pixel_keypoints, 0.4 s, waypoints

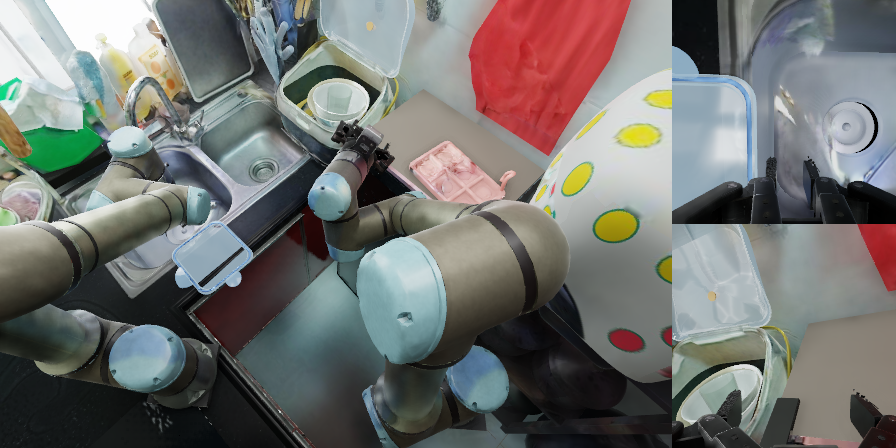R 84 -214 926, 32 -56 76, 82 57 7, 88. L -422 -13 1045, -1 49 87, -71 -62 34, 24. Camera 970, 1 -48 -88

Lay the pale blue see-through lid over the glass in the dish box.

R532432463527371457565409462 L330457500341484501352502499
